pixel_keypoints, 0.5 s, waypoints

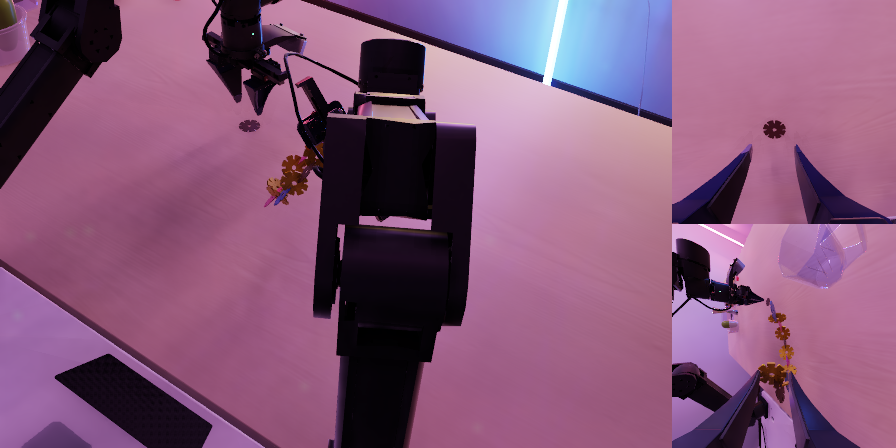R -19 -78 923, -37 -2 93, 49 85 21, 31. L -135 -184 1218, 0 76 65, 68 48 -55, 45. Camera 707, 0 -75 -66

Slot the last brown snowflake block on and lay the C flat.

R525388500480387504488410496 L408244520428362518399335520
